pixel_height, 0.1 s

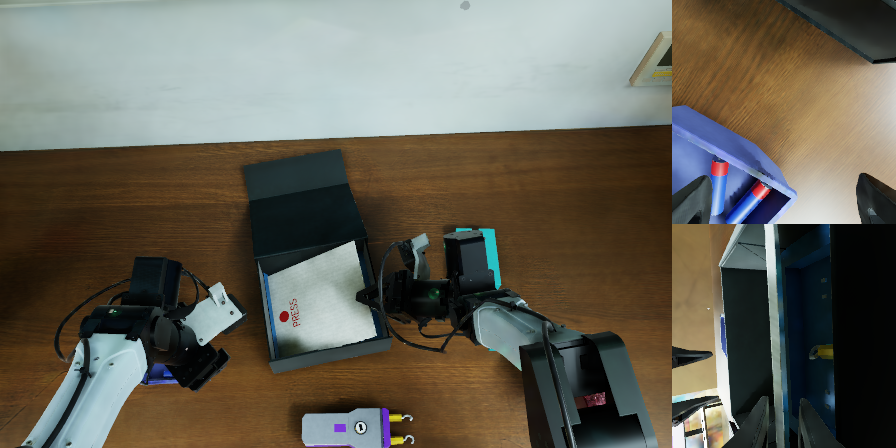R 36 852 318, -88 44 17, 45 89 2, 14. L -213 844 231, 19 97 16, 68 -1 -73, 67. Camera 941, -1 88 47, 100 1 0

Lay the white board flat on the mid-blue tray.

R393281133509499495527 L206351097500500500499
